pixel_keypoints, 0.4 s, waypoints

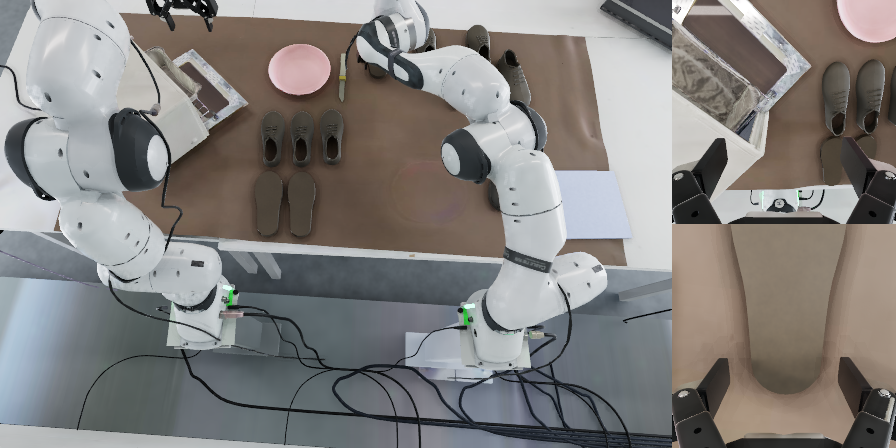R 136 -507 1295, -2 21 98, 99 -13 5, 82. L -342 -463 964, 3 41 91, 100 5 -5, 88. Camera 1085, 0 -33 -94

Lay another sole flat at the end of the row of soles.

R547235516525272514559267514 L338143500381212500335210500
